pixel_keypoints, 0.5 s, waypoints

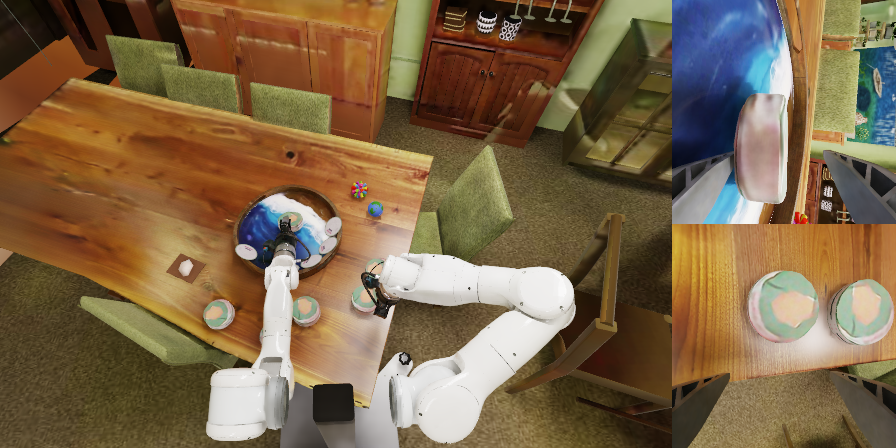R 154 244 1193, -4 39 92, 37 -85 37, 81. L -182 6 1431, -4 -57 82, -4 -82 -58, 68. Camera 1259, -2 -56 -83

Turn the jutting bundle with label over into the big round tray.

L448542477450499480452524477
